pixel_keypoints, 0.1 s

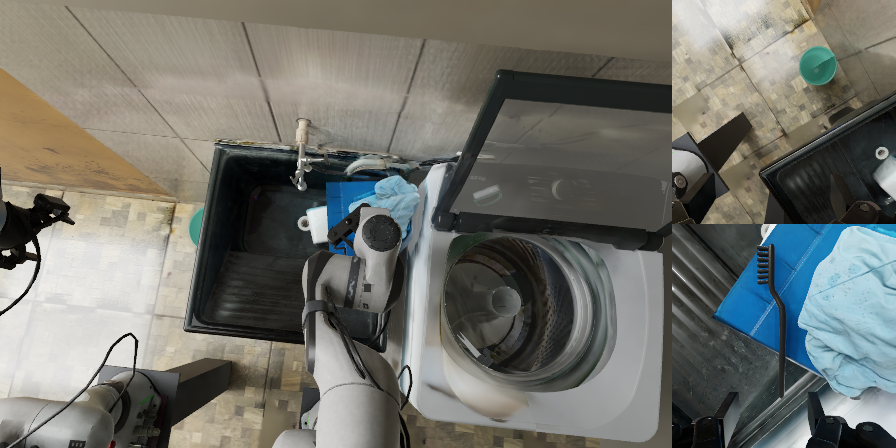R 80 89 1070, 1 21 98, 76 -64 13, 56. L -552 30 815, 0 21 98, 62 -77 17, 88. Camera 1749, 0 -22 -98

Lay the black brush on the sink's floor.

R533539545523557542536541538 L173503500241489501200557499
